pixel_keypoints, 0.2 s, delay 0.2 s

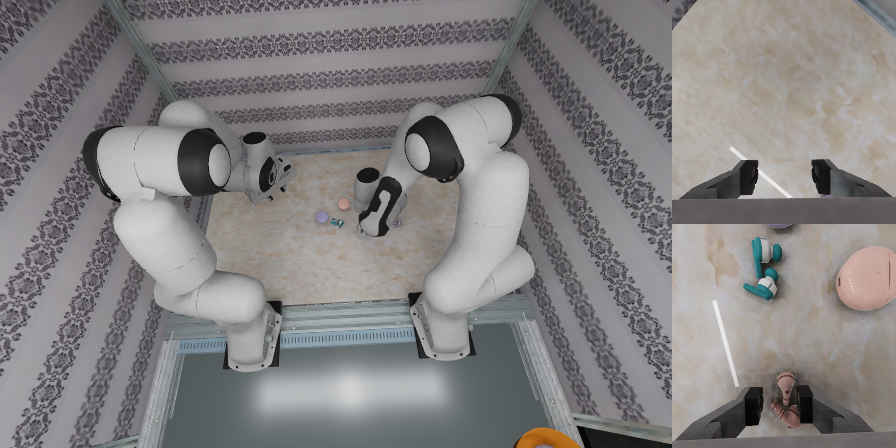R 113 -11 1096, 5 50 87, 18 -86 48, 27. L -228 -117 1065, 5 49 87, 73 -61 31, 47. Camera 981, -5 -49 -87

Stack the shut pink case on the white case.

R522453500520490496522468504 L433424500449446502433463498
